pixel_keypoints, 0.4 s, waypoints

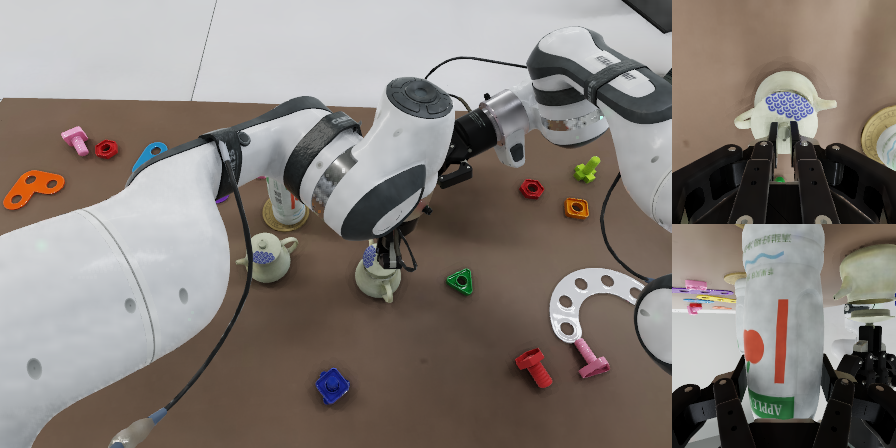R 126 -99 783, -88 46 9, 37 80 -48, 65. L 80 49 723, -1 51 86, -3 -86 51, 13. Camera 762, 0 -51 -86

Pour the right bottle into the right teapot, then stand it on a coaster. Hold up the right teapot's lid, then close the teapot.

R627376510563409498573436523 L556489513547537507548553516
